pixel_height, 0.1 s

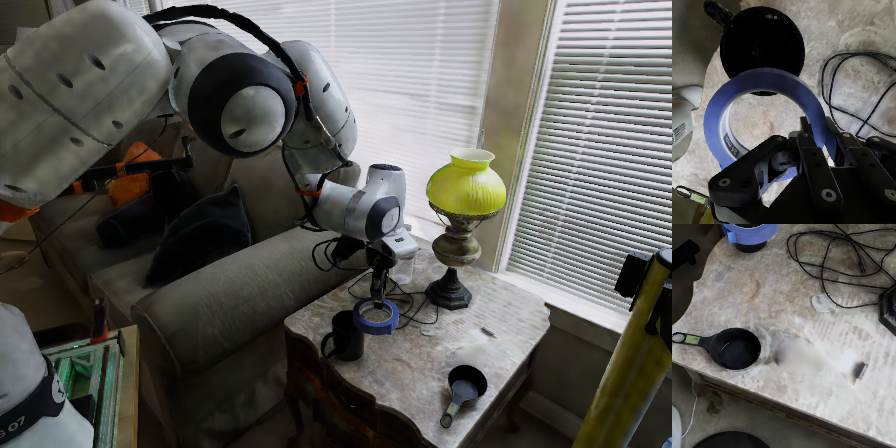R 108 586 749, 1 100 -1, 27 0 96, 17. Camera 717, 0 45 89, 100 0 0

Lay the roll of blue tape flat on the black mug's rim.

R365295147499500501483
